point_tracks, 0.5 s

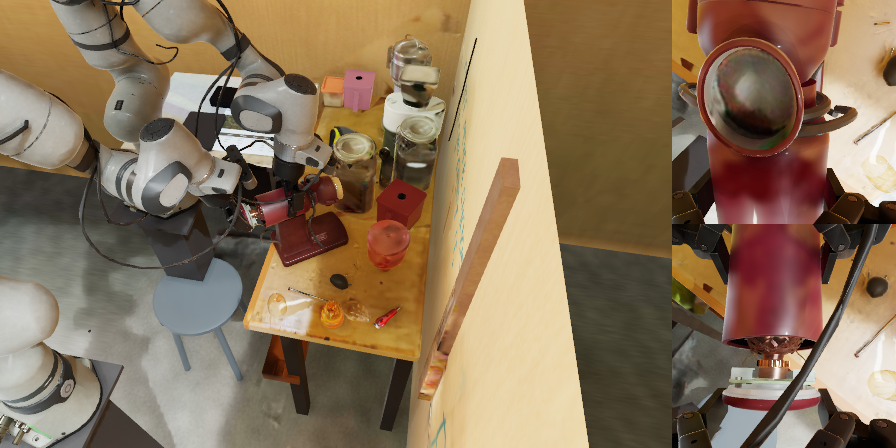R -231 -15 1164, 32 47 82, 45 69 -57, 76. L -130 -50 1197, -15 68 72, 44 70 -57, 83. Camera 1080, 0 -63 -78
0: (218.0, 192.7, 1.065)
1: (237.0, 205.1, 1.191)
2: (249.9, 231.7, 1.136)
10: (289.0, 168.7, 1.111)
11: (293.2, 218.4, 1.168)
12: (277.9, 191.2, 1.227)

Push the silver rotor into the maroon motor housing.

0: (223.3, 190.1, 1.065)
1: (244.7, 207.7, 1.180)
2: (252.3, 223.1, 1.148)
10: (289.1, 168.7, 1.111)
11: (290.0, 213.0, 1.179)
12: (280.7, 196.2, 1.215)
